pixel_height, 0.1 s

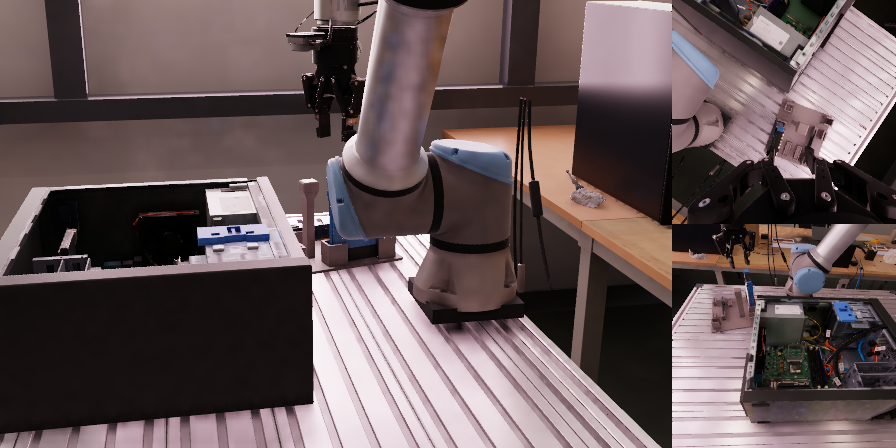R -1 258 1415, 1 100 0, -69 1 72, 53. Camera 486, 0 28 96, 100 0 0

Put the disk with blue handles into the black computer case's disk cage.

R353132230500531501499
